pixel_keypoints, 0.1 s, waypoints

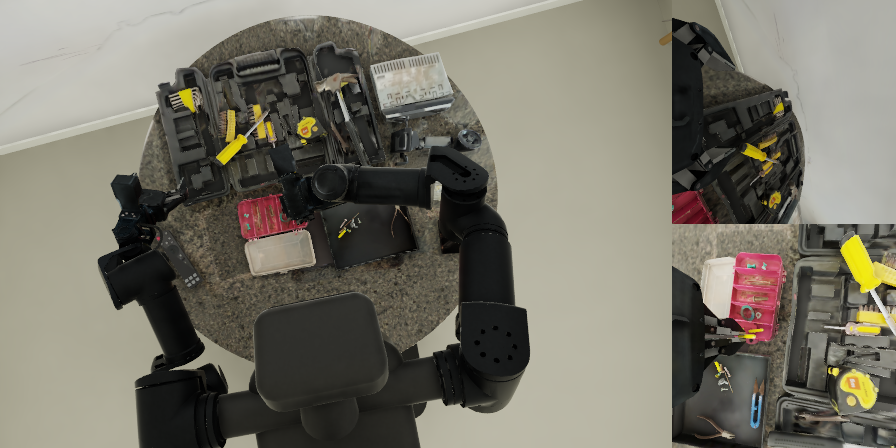R -84 -41 1193, -1 7 100, 94 -34 3, 4. L -411 -116 1136, 9 -76 64, 99 10 -2, 107. Camera 1270, 0 -7 -100

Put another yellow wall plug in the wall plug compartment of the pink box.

R461466515461476513467473513
